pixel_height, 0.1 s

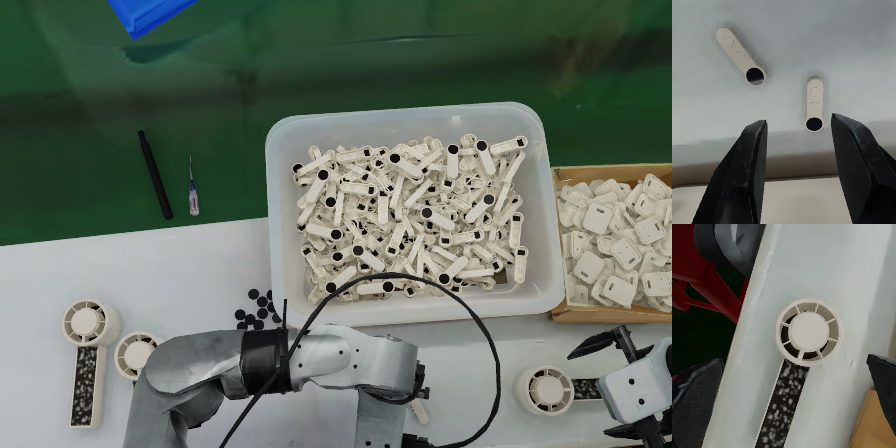R 284 756 9, -52 83 -21, -36 1 93, 80. L 61 805 24, 9 100 -5, -99 9 14, 32. Camera 867, 0 97 26, 100 0 0

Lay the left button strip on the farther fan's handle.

R594393111500500500501 L378381057507510510501
